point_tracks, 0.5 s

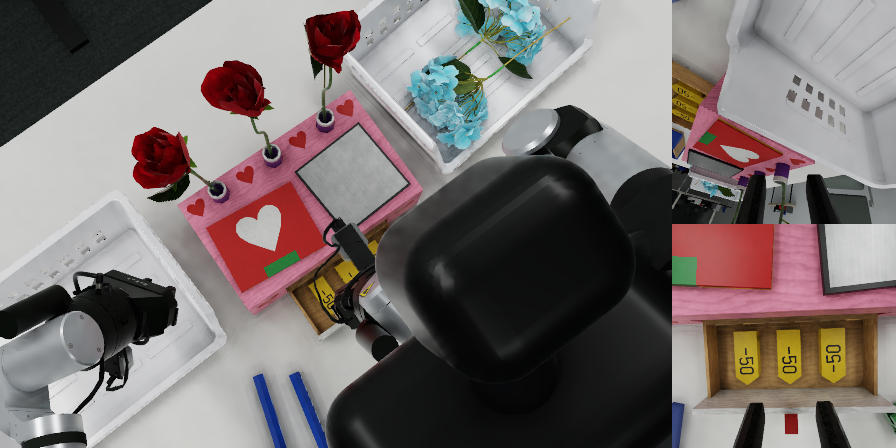R 45 98 1253, -19 -6 98, 82 -56 12, 38. L -257 93 1174, 33 -23 92, -92 -28 26, 31. Camera 1354, 0 -19 -98
0: (384.6, 300.7, 1.135)
1: (349.9, 299.4, 1.249)
2: (380.9, 277.8, 1.256)
10: (106.8, 317.5, 1.064)
11: (140.4, 283.9, 1.180)
12: (171.1, 294.7, 1.167)

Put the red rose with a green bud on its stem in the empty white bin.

0: (384.7, 300.5, 1.135)
1: (350.0, 299.3, 1.249)
2: (380.9, 277.7, 1.256)
10: (156.7, 276.7, 1.098)
11: (169.7, 236.8, 1.209)
12: (202.5, 240.8, 1.202)
